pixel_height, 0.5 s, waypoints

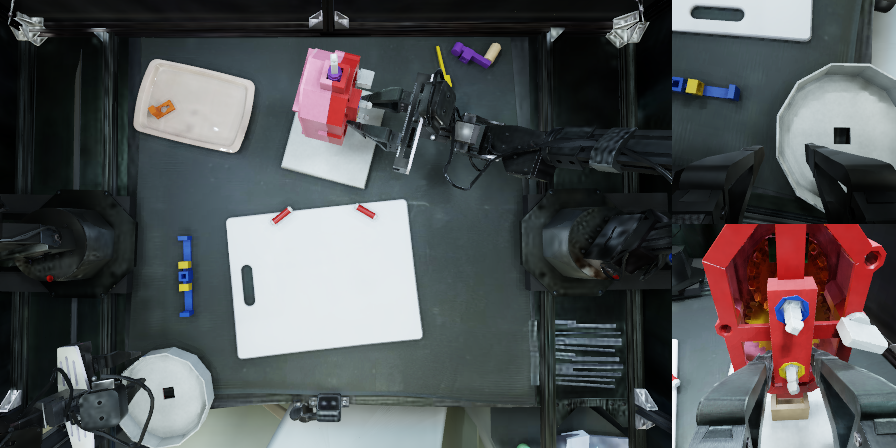R 38 558 195, -96 12 26, 26 0 97, 28. L -341 618 -231, 40 92 6, 17 -1 -99, 36. Camera 701, 1 100 3, 100 -1 0

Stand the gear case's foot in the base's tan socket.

R355114140500500503472 L136368083500500500501
